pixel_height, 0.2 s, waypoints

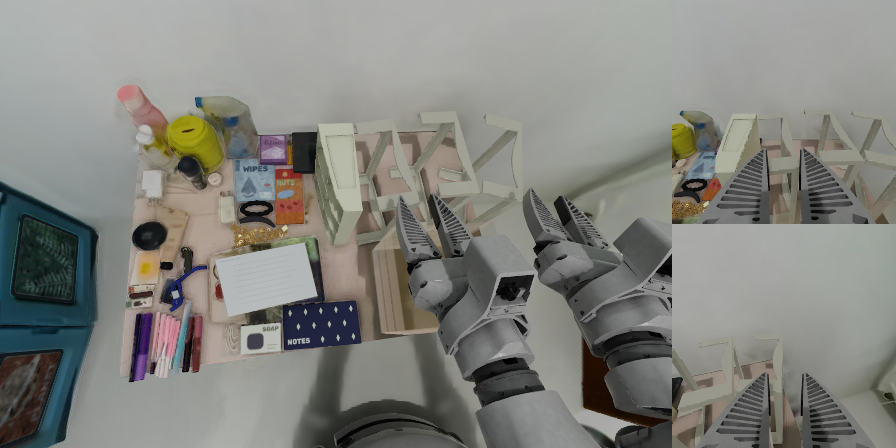R 374 410 192, 18 47 86, 98 0 -21, 42. L 164 410 177, -9 44 89, 99 0 11, 42. Base. Camera 677, 9 94 33, 100 -10 0

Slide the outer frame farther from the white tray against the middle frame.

R546202267499499500500 L418206266500500500501 B510500500
